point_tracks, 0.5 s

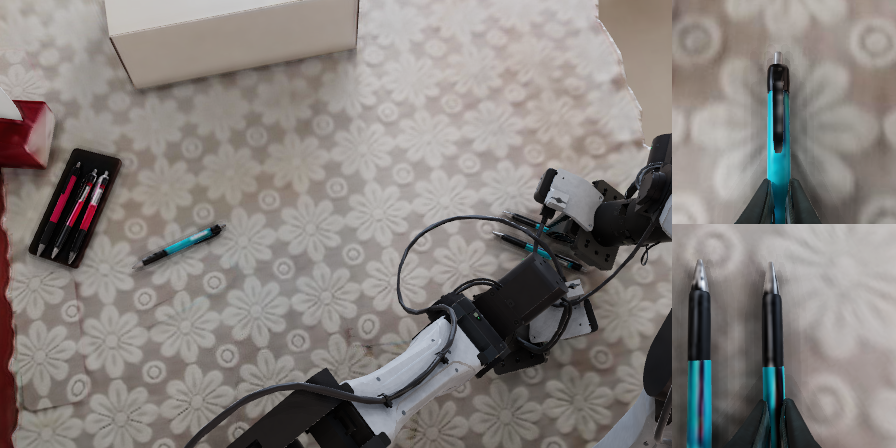R 305 9 981, -44 9 89, 41 -87 29, 8. L 258 140 937, 55 14 82, 22 93 -31, 9. Camera 951, 0 -32 -95
0: (626.5, 222.5, 0.874)
1: (553.1, 239.6, 0.977)
2: (559.5, 221.9, 0.985)
10: (498.0, 327.5, 0.838)
11: (534.2, 340.4, 0.932)
12: (527.5, 319.0, 0.941)

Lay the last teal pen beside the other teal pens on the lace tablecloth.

0: (626.5, 222.5, 0.874)
1: (549.3, 249.6, 0.972)
2: (563.1, 211.8, 0.990)
10: (497.7, 327.2, 0.837)
11: (537.3, 348.0, 0.928)
12: (525.3, 310.0, 0.944)
